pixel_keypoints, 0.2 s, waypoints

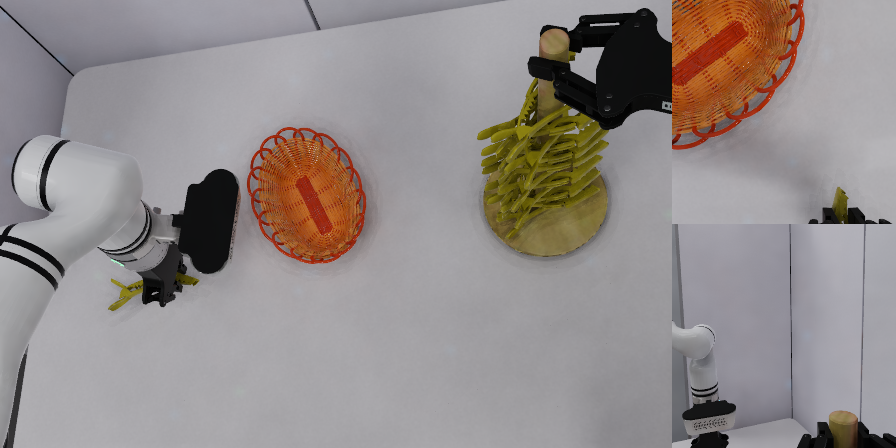R 162 -130 596, -86 -30 41, 41 -89 21, 22. L -186 62 915, 5 30 95, -17 94 -29, 16. Camera 863, -22 -33 -92

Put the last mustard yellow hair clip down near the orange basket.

R870300500708262504717229496 L338546486364603489365578485
